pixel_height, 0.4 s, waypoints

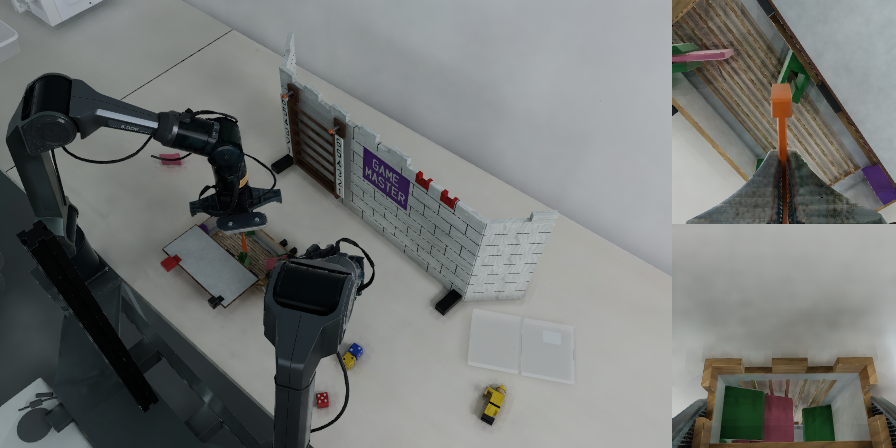R -105 979 624, -51 73 46, -67 0 -74, 84. L -190 926 705, 0 100 -1, -98 0 -20, 3. Camera 1010, -1 79 61, 100 1 0

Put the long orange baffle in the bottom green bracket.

R286277031500500500459 L232219088500404501497
